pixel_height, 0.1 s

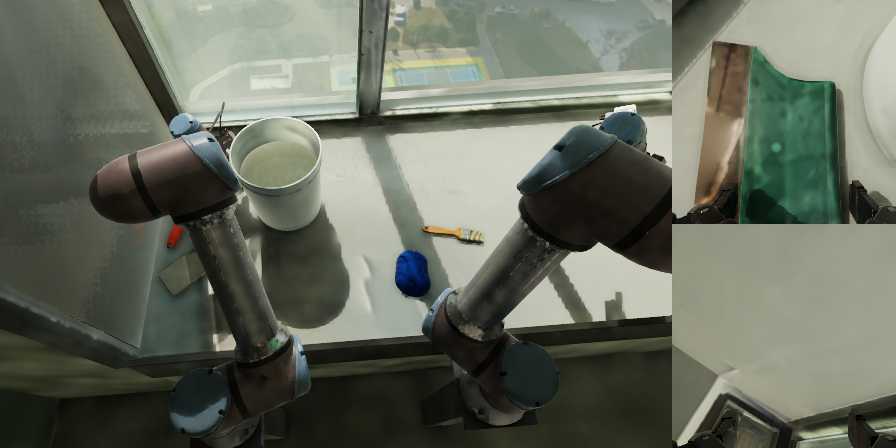R 729 840 646, 60 72 34, -68 25 69, 87. L -357 1102 787, 20 97 14, 61 -1 -79, 88. Camera 1121, -2 88 48, 100 2 0

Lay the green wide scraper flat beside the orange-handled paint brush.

R629158281500500500501 L236178021502501499499
